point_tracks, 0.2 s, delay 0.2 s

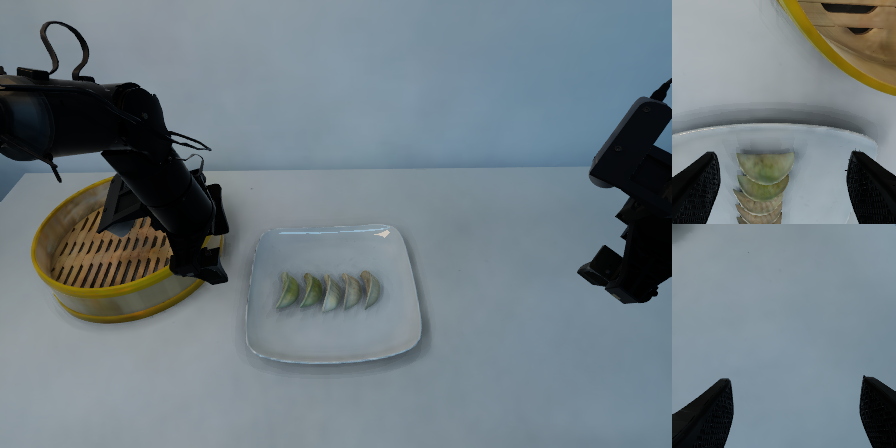R 281 22 438, 0 24 97, 65 -74 18, 70. L -154 35 555, 20 59 78, -12 -78 62, 70. Camera 513, -2 -72 -70
0: (712.4, 215.6, 0.322)
1: (588.3, 279.7, 0.430)
2: (635.0, 213.7, 0.447)
10: (168.9, 190.8, 0.461)
11: (217.7, 224.3, 0.583)
12: (214.3, 281.5, 0.527)

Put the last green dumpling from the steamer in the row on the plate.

0: (712.4, 215.6, 0.322)
1: (588.2, 279.8, 0.430)
2: (635.0, 213.6, 0.447)
10: (150.0, 190.3, 0.450)
11: (202.2, 220.9, 0.574)
12: (199.7, 280.2, 0.521)
